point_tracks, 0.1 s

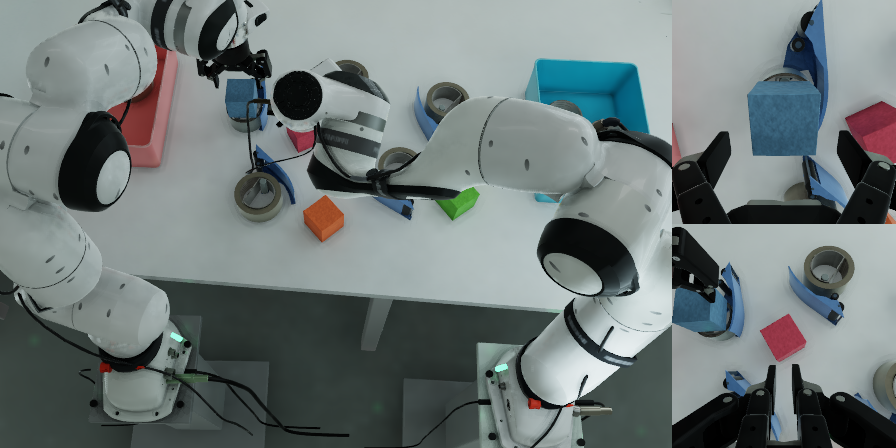R -64 -217 1178, -4 -11 99, 100 8 5, 17. L -211 -299 1292, -1 40 92, 100 2 0, 87. Camera 1195, 1 -40 -92
0: (302.7, 109.1, 1.059)
1: (294.4, 113.2, 1.177)
2: (313.0, 114.9, 1.179)
10: (230.4, 48.9, 1.182)
11: (263.5, 86.5, 1.293)
12: (213.9, 85.2, 1.292)

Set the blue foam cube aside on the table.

0: (302.7, 109.2, 1.059)
1: (294.4, 113.2, 1.177)
2: (312.9, 114.9, 1.179)
10: (233.1, 58.8, 1.213)
11: (265.1, 94.8, 1.323)
12: (216.6, 93.6, 1.323)
